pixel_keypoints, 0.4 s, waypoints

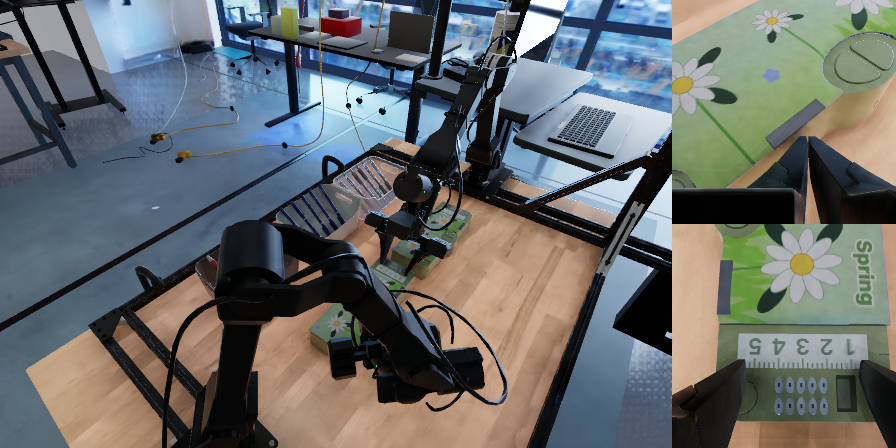R 129 89 790, -33 92 21, -79 -39 47, 56. L 71 210 672, -15 -2 99, 98 -12 15, 0. Camera 629, 0 -77 -64

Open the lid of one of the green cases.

R579489503576577508543552511 L557701495542663496532665496
